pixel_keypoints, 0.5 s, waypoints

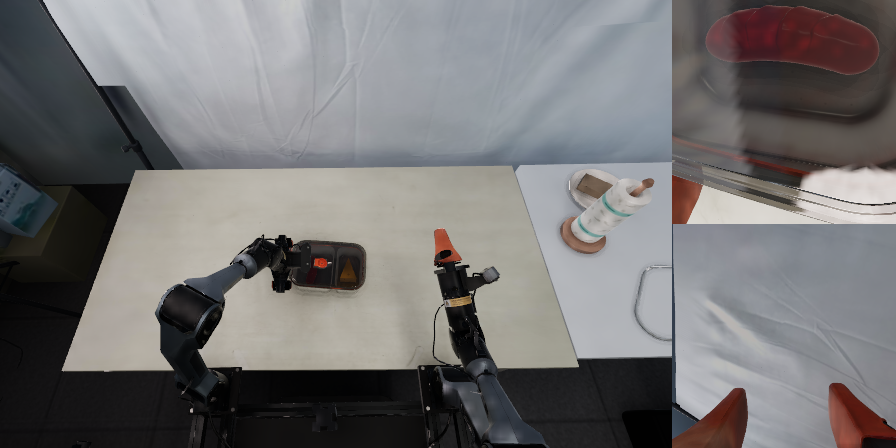R 233 26 772, -19 -96 18, 27 12 95, 47. L -146 132 1057, 10 29 95, 1 96 -29, 92. Camera 1020, -1 -50 -86

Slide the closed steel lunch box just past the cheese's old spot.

R618596498605514492605518500 L483549502489590497488540501
